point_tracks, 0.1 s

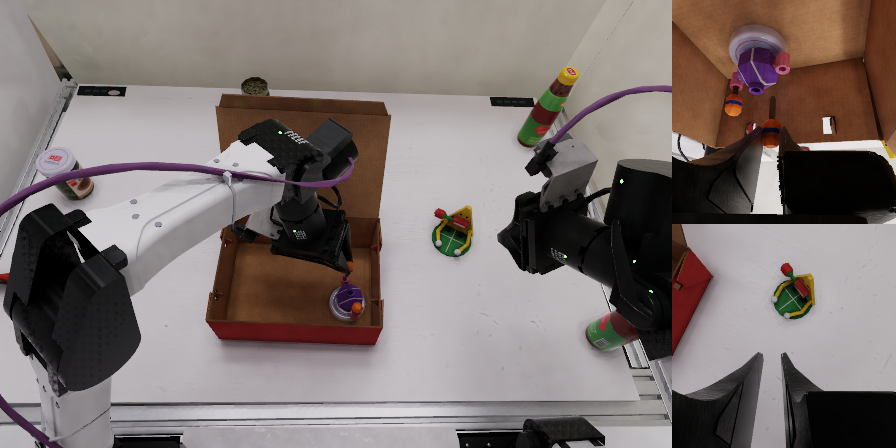R 238 12 570, -32 -35 88, 92 -34 20, 16. L 8 62 648, 18 57 80, 29 -81 52, 16. Camera 702, 4 -51 -86
0: (583.4, 271.6, 0.464)
1: (498.4, 237.1, 0.566)
2: (520.3, 228.1, 0.573)
10: (325.7, 218.6, 0.552)
11: (344.5, 253.7, 0.657)
12: (338.0, 273.5, 0.639)

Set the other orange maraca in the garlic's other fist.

0: (608.3, 265.0, 0.445)
1: (514.6, 240.5, 0.551)
2: (536.2, 231.2, 0.559)
10: (328.8, 221.6, 0.561)
11: (344.6, 257.4, 0.665)
12: (341.3, 268.4, 0.655)
